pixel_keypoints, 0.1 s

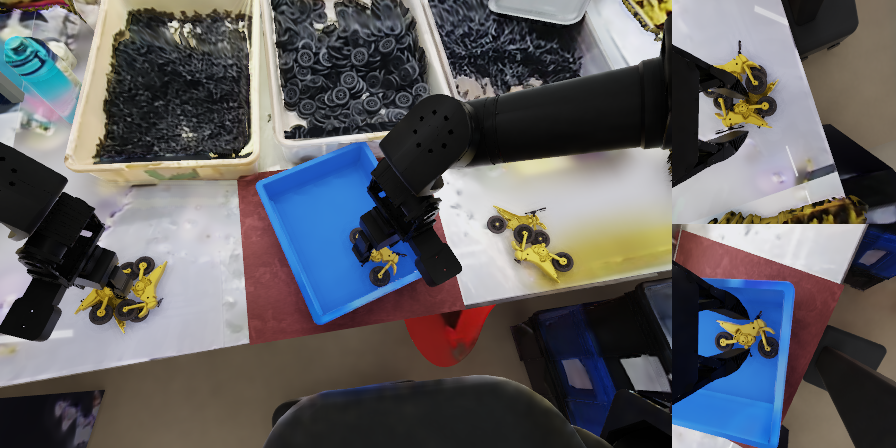R 76 45 707, -7 39 92, -85 46 -26, 51. L -423 114 681, -27 44 86, -94 -30 -14, 58. Camera 701, 0 -36 -93

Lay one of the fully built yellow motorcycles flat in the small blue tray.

R553501512557521512522552508 L249559500253587502285599498
